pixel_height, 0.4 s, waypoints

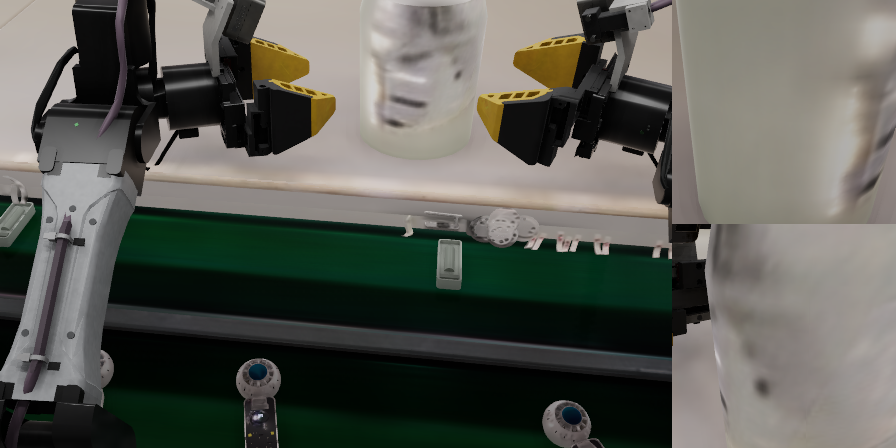R 154 312 651, -89 -4 46, 46 -1 89, 93. L -24 332 687, 96 2 27, 28 -7 -96, 93. Camera 896, 0 58 81, 100 0 0

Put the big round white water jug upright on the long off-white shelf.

R529075590498508502501 L300074580507496500501
